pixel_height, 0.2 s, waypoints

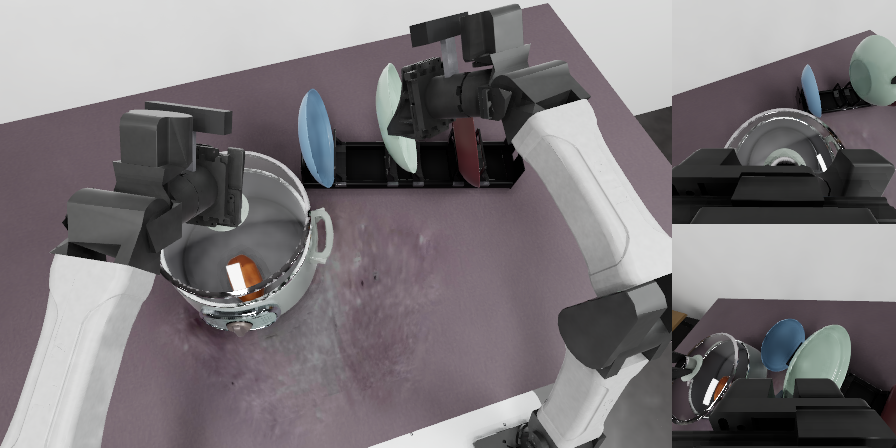R 93 533 409, -64 62 45, 73 32 61, 3. L -168 539 282, 11 74 67, 99 0 -16, 45. Camera 776, 0 91 42, 100 0 0

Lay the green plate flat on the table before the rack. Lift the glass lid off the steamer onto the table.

R395131244499500500497 L221204237499500500455
